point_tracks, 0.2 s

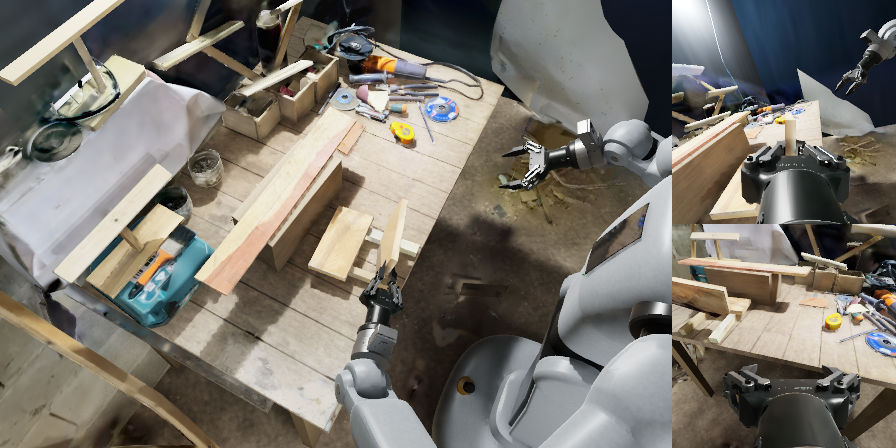R 429 -138 1285, -79 15 60, 24 -82 52, 102. L 118 91 1101, 23 -72 66, 93 36 8, 17. Camera 1130, -1 -54 -84
0: (548.0, 161.1, 1.213)
1: (498.4, 189.6, 1.253)
2: (501.5, 153.9, 1.316)
10: (379.8, 309.2, 1.022)
11: (396.2, 267.5, 1.102)
12: (381.1, 261.7, 1.099)

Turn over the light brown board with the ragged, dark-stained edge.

10: (380.4, 309.5, 1.022)
11: (393.5, 267.0, 1.103)
12: (387.0, 262.3, 1.097)
